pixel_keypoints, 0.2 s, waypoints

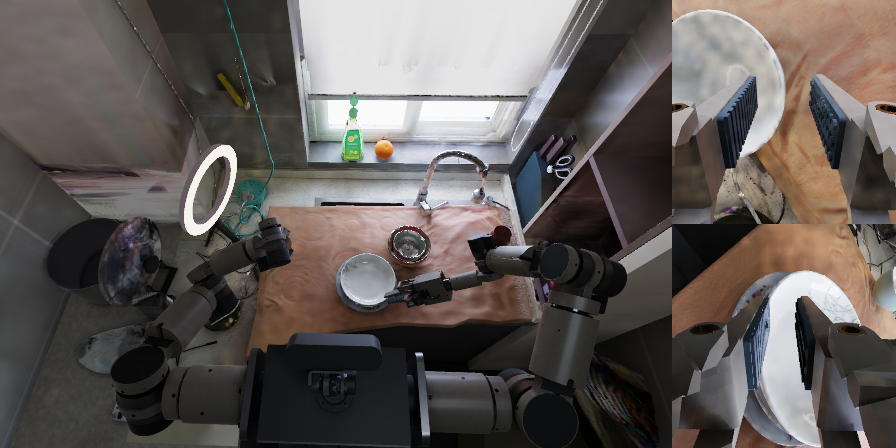R 169 227 1171, -79 30 54, -50 -83 -26, 14. L -187 86 1281, -5 27 96, 84 53 -11, 31. Camera 1238, -2 -50 -87

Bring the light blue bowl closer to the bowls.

R590598500556614499553605501 L442527505452546504438532505
